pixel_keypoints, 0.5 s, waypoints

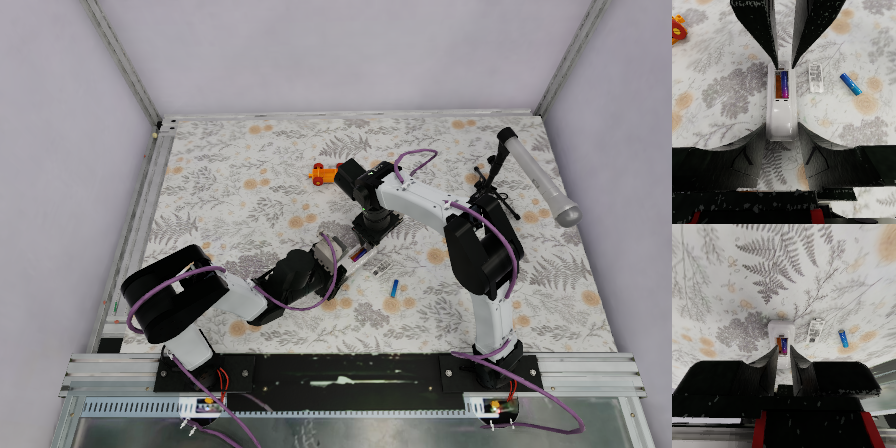R 77 46 1014, 14 38 91, 67 65 -37, 17. L 6 112 1017, 69 -30 66, 66 64 -40, 46. Camera 954, -3 -50 -86

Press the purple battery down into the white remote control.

R529497493526520493534533496 L461607508500587523494578505
